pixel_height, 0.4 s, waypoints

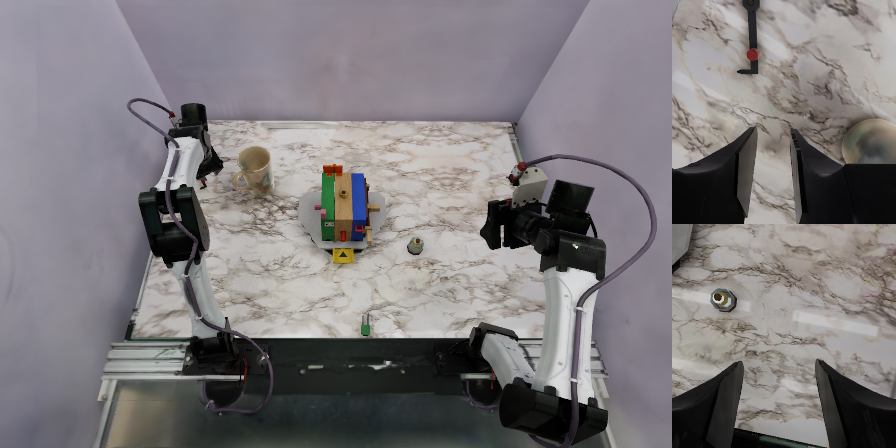R 360 710 398, -17 67 72, 97 -1 23, 60. L -358 856 655, -28 86 44, 83 -1 55, 26. Camera 951, 1 87 50, 100 -1 0

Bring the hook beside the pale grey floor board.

R497228240499499499501 L203176074502502500501
